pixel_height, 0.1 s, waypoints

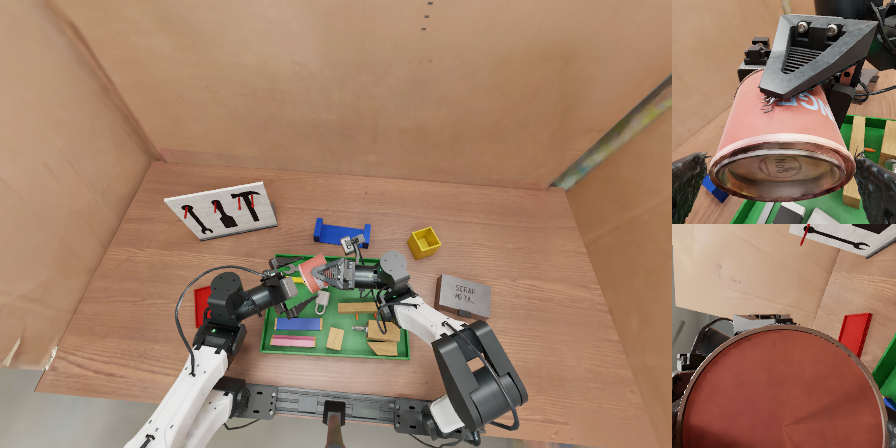R -39 668 230, -100 1 6, 2 97 25, 78. L -68 670 220, 86 19 48, 42 27 -87, 97. Camera 881, 1 87 48, 100 -1 0

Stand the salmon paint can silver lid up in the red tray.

R318274213500500500459 L309277204498497500500
